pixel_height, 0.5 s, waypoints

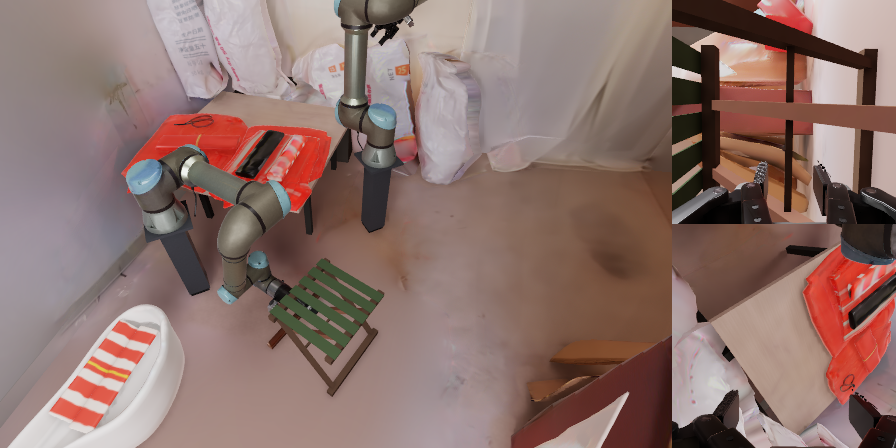R 177 595 1750, -66 74 -14, -51 -58 -64, 87. L -90 1218 702, 80 1 -60, -2 100 0, 40. Camera 1372, 0 72 70, 100 1 0

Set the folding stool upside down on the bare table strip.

R376040777500500500501 L328325156500500500499
